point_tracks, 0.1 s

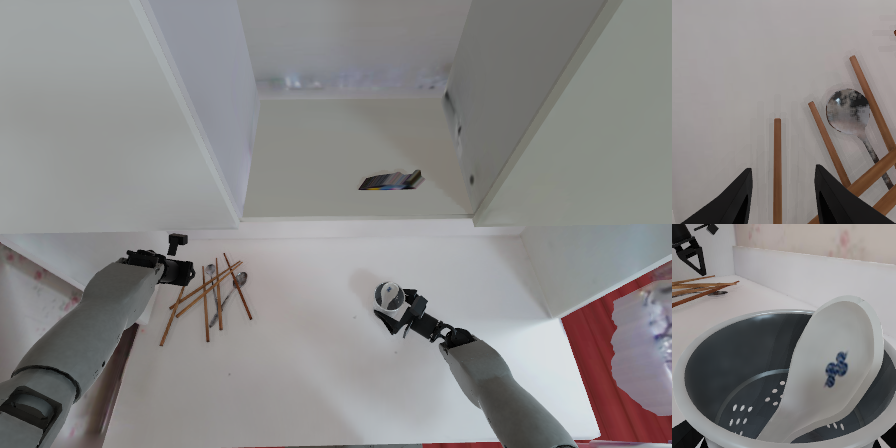R 137 214 918, -82 -43 38, 57 -69 45, 76. L -441 147 977, 6 22 97, 99 13 -9, 39. Base. Camera 943, 0 -54 -84
0: (425.5, 325.2, 0.872)
1: (376.6, 315.5, 0.897)
2: (394.2, 287.9, 0.940)
10: (162.7, 270.5, 0.860)
11: (195.5, 275.4, 0.974)
12: (176.6, 272.5, 0.979)
base: (0.000, 0.000, 0.000)

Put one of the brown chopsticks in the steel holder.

0: (425.5, 325.1, 0.872)
1: (377.9, 313.5, 0.900)
2: (393.0, 289.8, 0.937)
10: (164.5, 272.4, 0.868)
11: (196.8, 277.1, 0.982)
12: (178.1, 274.3, 0.988)
